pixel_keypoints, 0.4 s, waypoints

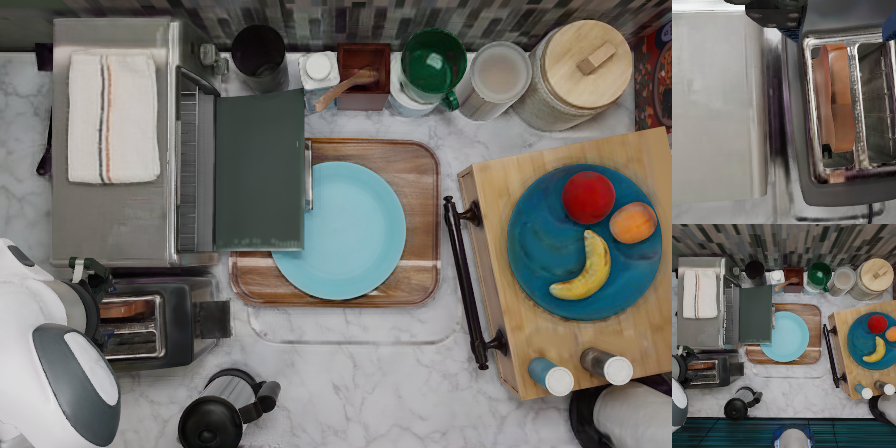R -303 117 765, -5 8 100, -4 100 -9, 50. Camera 1082, 0 -4 -100

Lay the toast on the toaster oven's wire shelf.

R210663479256607481258681485
